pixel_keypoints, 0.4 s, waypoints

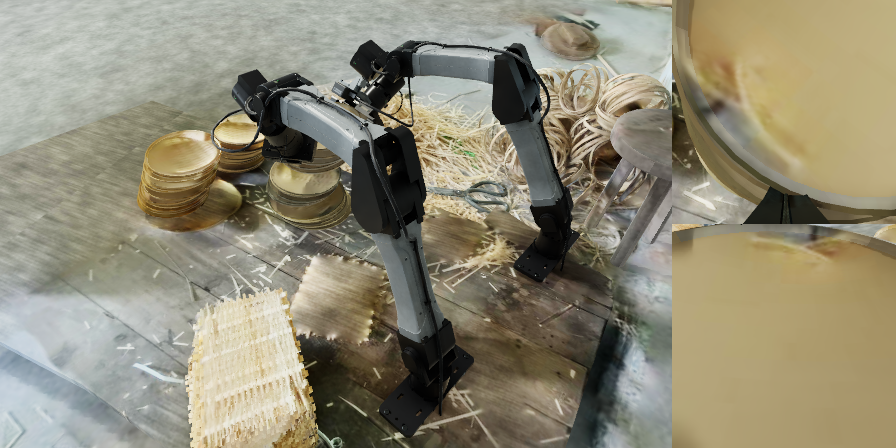R 8 -200 1058, -68 73 -4, -63 -55 55, 96. L -76 -141 976, 17 18 97, 97 13 -19, 0. Camera 792, 0 -73 -69

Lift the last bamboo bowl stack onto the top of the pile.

R517332499500404490468376487 L443365527469390521461388523
